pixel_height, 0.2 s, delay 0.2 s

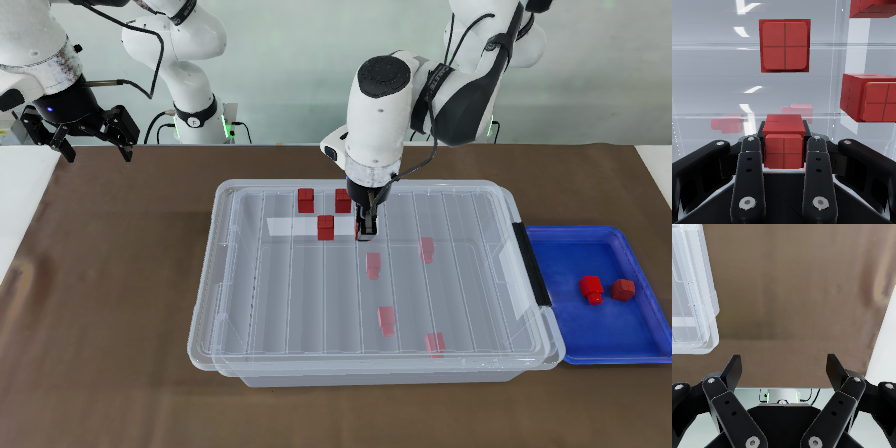R -370 532 519, -1 100 8, -100 -1 -4, 88. L 69 688 495, 0 100 0, -2 0 100, 32. Camera 886, 2 80 59, 100 -3 0

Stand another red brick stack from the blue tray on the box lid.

L365229201500500500469
